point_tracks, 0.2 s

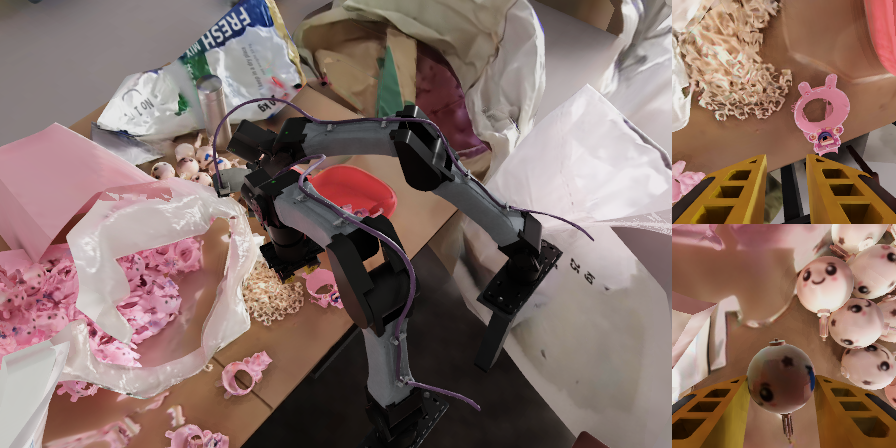R -185 -49 1385, -43 43 79, -22 -90 37, 43. L -72 91 1218, 8 56 82, 89 -42 20, 24. Camera 1137, 0 -60 -80
0: (269.8, 173.3, 1.290)
1: (252.6, 214.1, 1.373)
2: (247.5, 188.2, 1.396)
10: (288.9, 237.6, 1.119)
11: (308.3, 267.1, 1.222)
12: (287.5, 277.1, 1.214)

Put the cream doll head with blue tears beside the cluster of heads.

0: (266.0, 181.1, 1.313)
1: (244.3, 210.9, 1.402)
2: (243.0, 202.6, 1.409)
10: (291.8, 234.2, 1.127)
11: (313.7, 263.5, 1.229)
12: (292.3, 273.0, 1.223)
